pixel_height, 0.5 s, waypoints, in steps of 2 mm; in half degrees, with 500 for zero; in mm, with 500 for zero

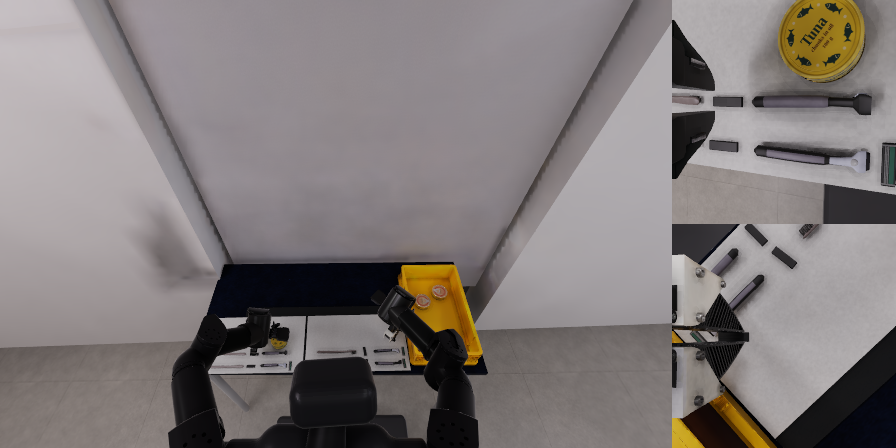R 200 1335 565, -2 100 3, 70 -1 71, 11. L -406 1340 520, -26 97 -1, 1 0 -100, 19. Camera 1398, -3 73 69, 100 4 0

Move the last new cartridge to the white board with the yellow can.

R394329064501500500489 L255349029500501500501
